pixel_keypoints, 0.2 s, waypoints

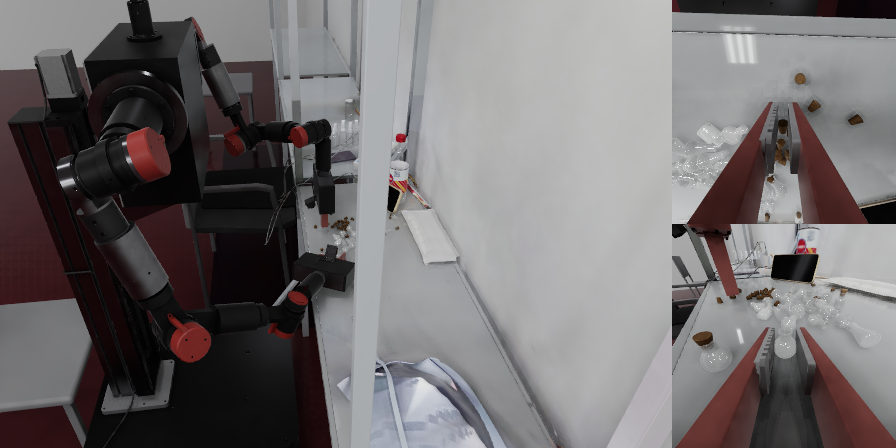R 8 86 1356, 32 -28 91, 94 19 -27, 16. L -35 -7 1471, 0 83 56, -15 -55 82, 7. Camera 844, 0 -83 -56

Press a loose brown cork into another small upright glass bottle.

R488571500498546499507549501 L488443499488493497489498502
